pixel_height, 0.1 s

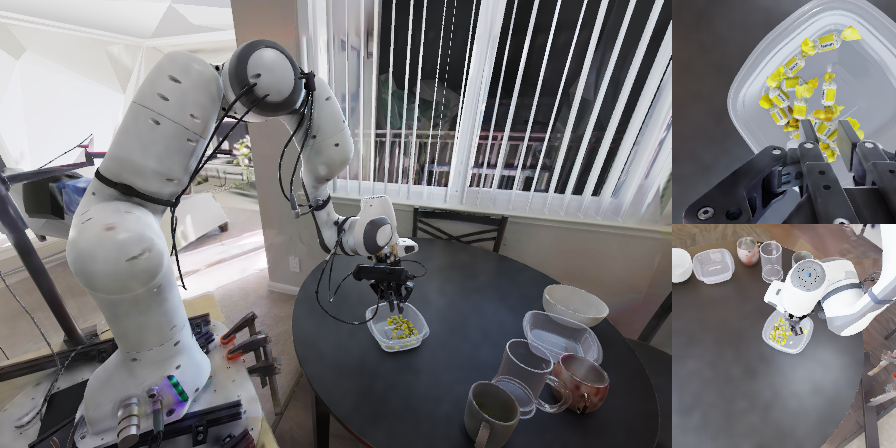R 175 559 632, 22 96 -14, -82 26 51, 21. Camera 663, 0 41 91, 100 1 0

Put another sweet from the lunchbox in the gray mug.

R396312088500500500501
